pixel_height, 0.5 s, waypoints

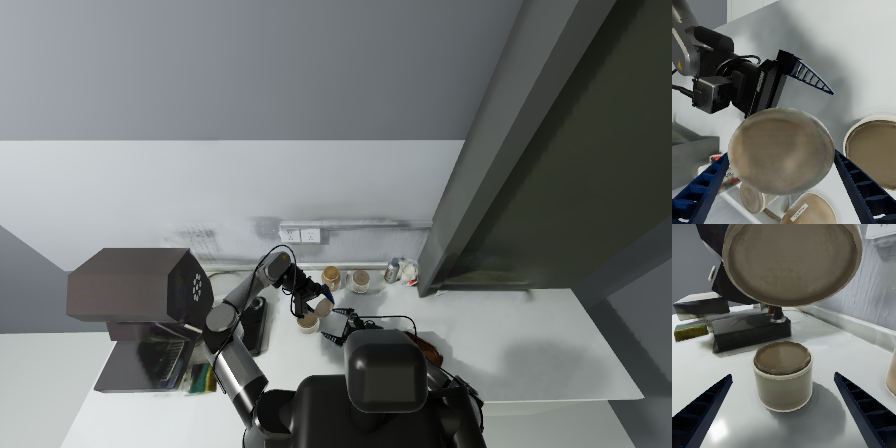R -18 1099 441, -93 10 34, 34 4 94, 100. L -42 998 463, 60 75 -26, -79 60 -10, 95. Camera 1200, 1 74 67, 100 -1 0

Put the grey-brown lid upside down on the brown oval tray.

R351312213490498530501 L343299278485488402488
